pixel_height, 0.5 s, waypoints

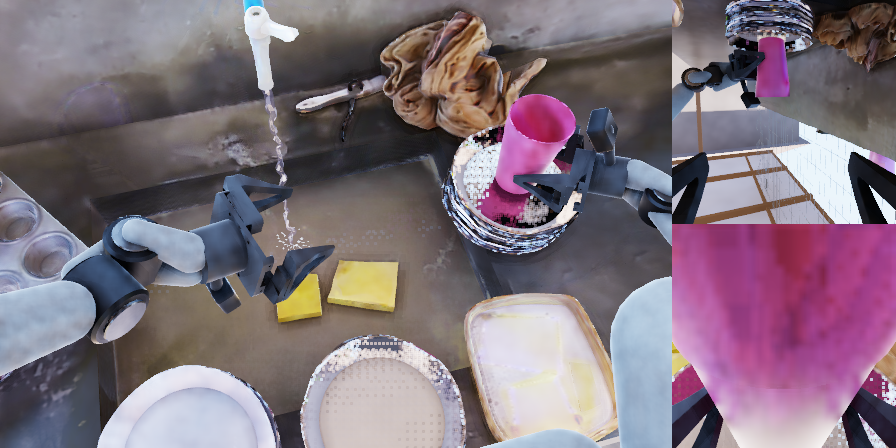R 282 703 517, -90 21 37, 38 0 92, 69. L -37 581 341, 79 35 51, -55 0 84, 89. Camera 906, 0 86 50, 100 0 0

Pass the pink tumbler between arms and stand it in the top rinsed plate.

R527162202501499500521 L303223324499500500501
